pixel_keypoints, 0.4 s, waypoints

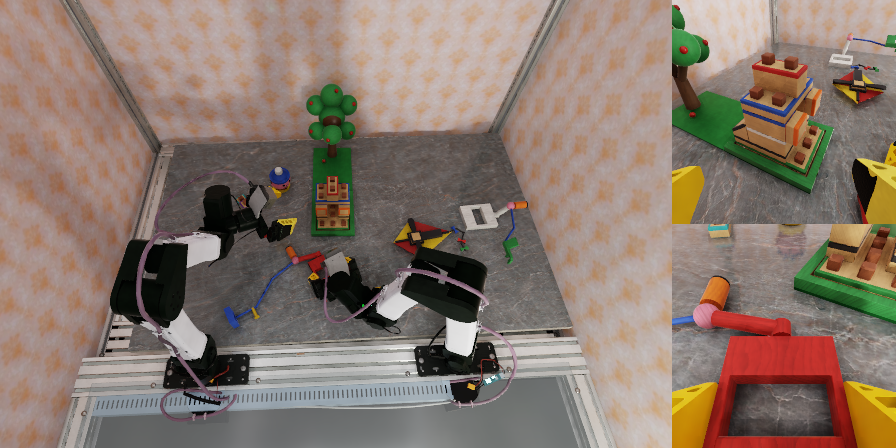R -21 126 1019, -45 -40 80, 86 -43 27, 78. L -137 -42 981, 85 -28 46, 49 74 -46, 92. Camera 956, 0 -52 -85

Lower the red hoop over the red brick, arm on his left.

R528583459497556470515542459 L406495500459502499440453502
